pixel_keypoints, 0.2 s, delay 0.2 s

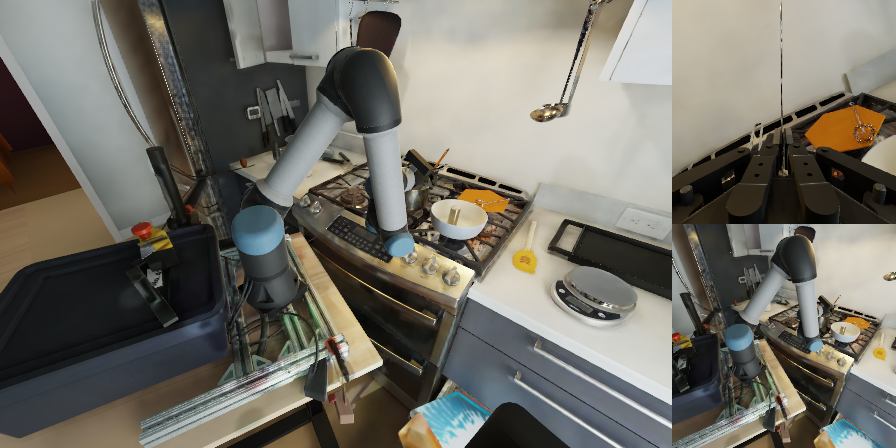R 338 -183 952, 77 -26 59, 54 75 -38, 3. Camera 617, -3 -82 -57

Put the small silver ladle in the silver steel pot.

R576433503595423501597426505
